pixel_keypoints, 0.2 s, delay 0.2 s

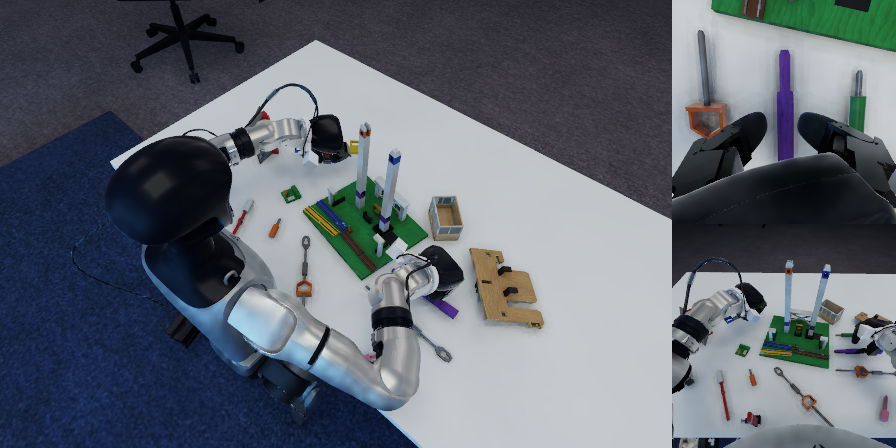R 170 116 848, -17 45 88, 67 -60 43, 26, tips -13 67 129, -13 100 126, -49 43 59. L -21 -161 1014, -2 34 94, 100 2 1, 18, tips 6 69 125, 8 95 132, 46 40 57. Camera 794, 0 -58 -81

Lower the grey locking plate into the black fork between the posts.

R605551500575597498590572501t500501500 L479372453485417455478413458
